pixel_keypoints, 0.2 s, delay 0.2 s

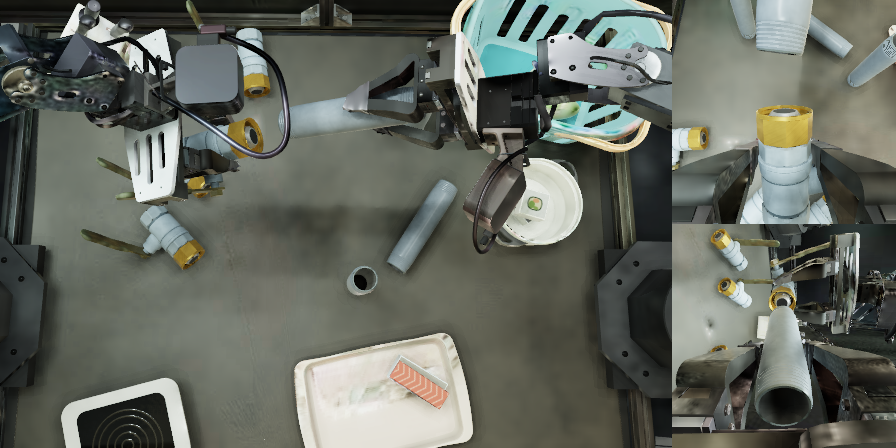R 25 -104 483, -91 5 42, -42 -22 -88, 33. L -114 -85 549, 52 11 85, 10 98 -19, 37. Camera 734, 2 -15 -99

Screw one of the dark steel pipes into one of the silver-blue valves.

R636314537513349504505337565 L301329538397394534397367520
